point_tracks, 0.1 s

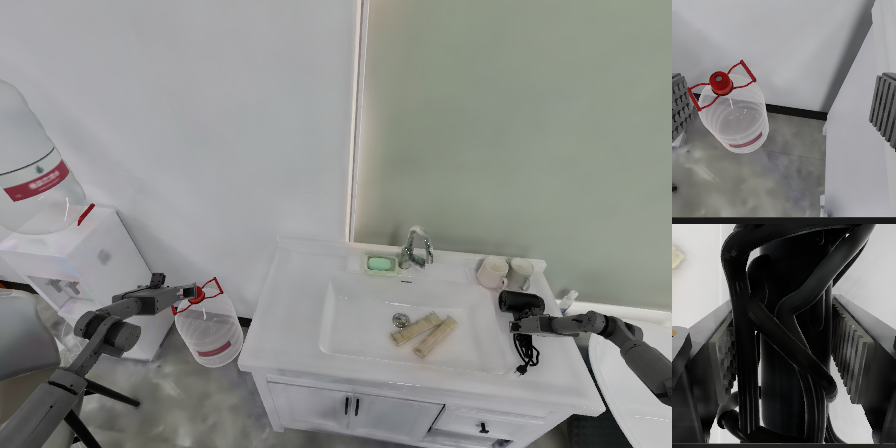R 575 330 996, 5 36 93, 99 10 -9, 38. L -439 175 893, 0 -1 100, 100 0 0, 81. Base. Camera 945, 1 -74 -67
0: (541.8, 327.8, 0.884)
1: (511.0, 329.0, 0.998)
2: (530.5, 331.4, 0.993)
10: (154.2, 297.0, 0.773)
11: (196.8, 286.6, 0.893)
12: (160.8, 286.5, 0.893)
base: (0.000, 0.000, 0.000)

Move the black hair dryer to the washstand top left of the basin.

0: (545.7, 323.9, 0.863)
1: (520.2, 326.4, 0.975)
2: (527.1, 327.2, 0.973)
10: (154.2, 296.9, 0.773)
11: (196.8, 286.5, 0.892)
12: (160.8, 286.5, 0.893)
base: (0.000, 0.000, -0.001)
